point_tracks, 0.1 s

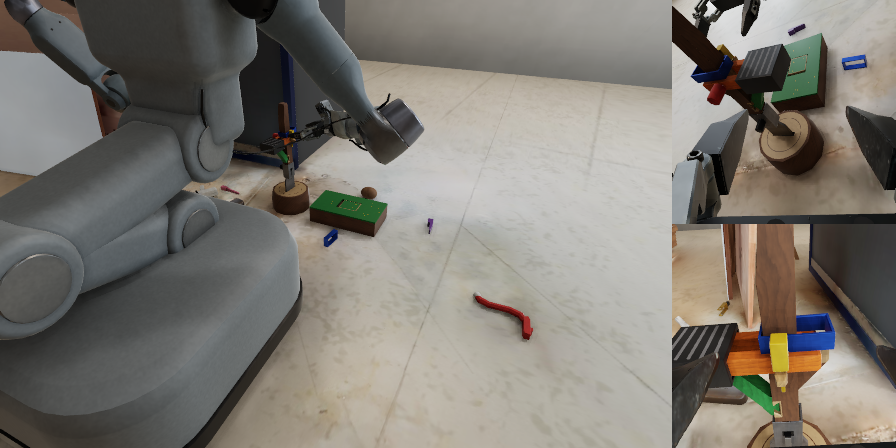R -126 -303 1289, -83 -5 55, 51 -49 71, 100. L -354 -276 1211, 91 35 22, -21 85 -49, 64. Camera 755, 0 -83 -56
0: (327.6, 127.7, 1.222)
1: (286.3, 136.9, 1.246)
2: (307.6, 124.9, 1.331)
10: (180.7, 117.4, 1.184)
11: (215.0, 143.9, 1.191)
12: (224.6, 123.6, 1.232)

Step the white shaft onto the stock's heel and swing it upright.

0: (328.7, 118.9, 1.206)
1: (286.8, 128.1, 1.230)
2: (308.6, 116.3, 1.315)
10: (169.9, 114.5, 1.181)
11: (205.2, 140.4, 1.191)
12: (213.9, 121.9, 1.237)
